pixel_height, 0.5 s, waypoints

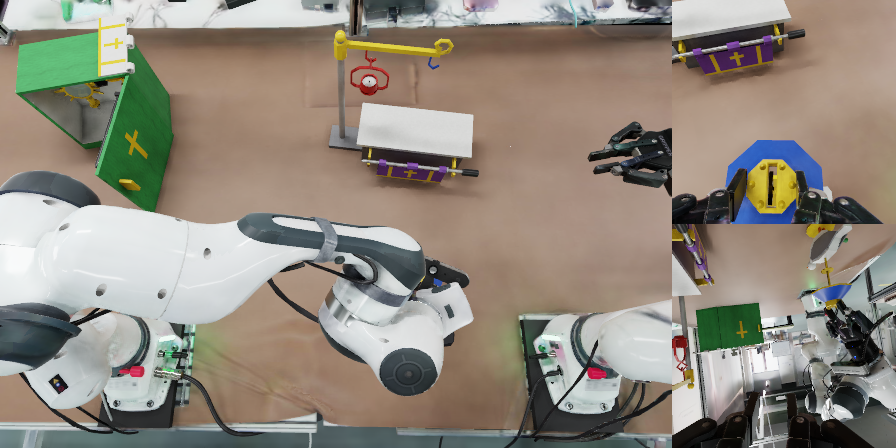R 471 679 345, -97 21 -10, 7 -14 -99, 24. L 150 821 155, 22 84 50, 92 0 -40, 42. Camera 1051, -2 95 32, 100 2 0

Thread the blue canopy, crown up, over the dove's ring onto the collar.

R600163372500500500499 L417279232500500500460
